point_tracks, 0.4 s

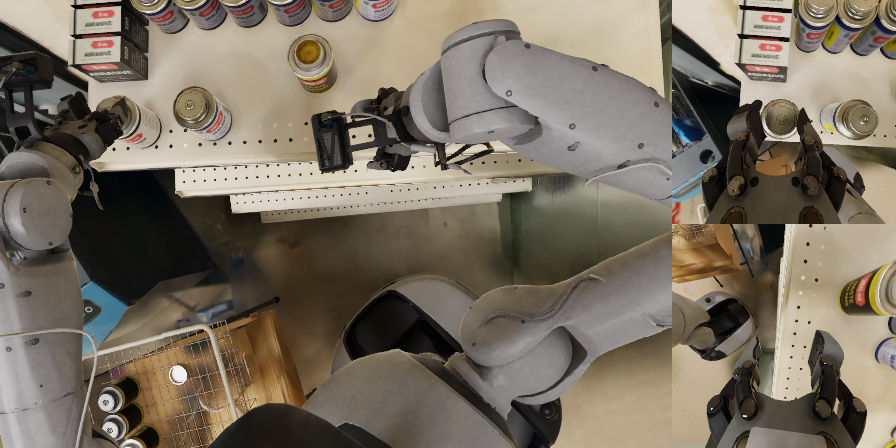R 48 -121 653, -39 5 92, -16 -99 -2, 68. L -342 -170 667, 4 -67 74, 99 -9 -13, 43. Camera 715, -13 -5 -99
0: (414.9, 118.6, 0.543)
1: (374.0, 170.5, 0.654)
2: (364.1, 110.6, 0.652)
10: (66.2, 153.4, 0.578)
11: (125.1, 106.2, 0.663)
12: (85.8, 111.6, 0.671)

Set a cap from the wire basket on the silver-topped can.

0: (414.9, 118.6, 0.543)
1: (374.0, 170.4, 0.654)
2: (364.2, 110.7, 0.653)
10: (66.3, 153.7, 0.579)
11: (137.1, 104.8, 0.662)
12: (73.3, 114.0, 0.675)
